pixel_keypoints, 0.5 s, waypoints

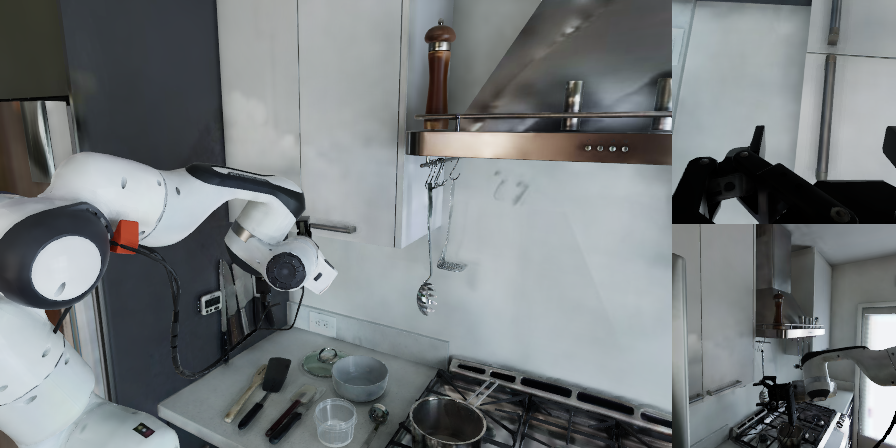R -70 53 1104, 5 -8 100, -4 -100 -8, 89. Camera 822, 0 -97 -23

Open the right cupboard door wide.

R459540528469551528468490515
